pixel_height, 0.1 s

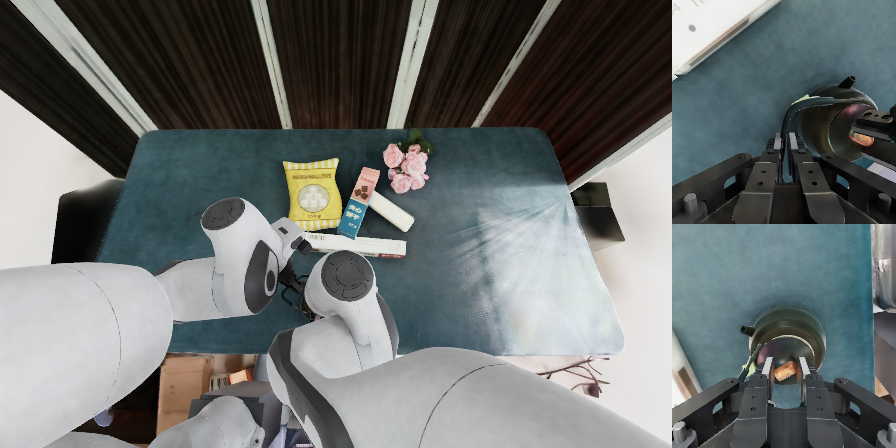R -52 686 105, -19 98 5, -25 0 -97, 21. L -118 704 149, 18 98 -12, 73 -22 -65, 5. Camera 775, -2 92 40, 100 2 0

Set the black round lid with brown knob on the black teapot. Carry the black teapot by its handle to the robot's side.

R320301088500500499518 L293284071500500500495
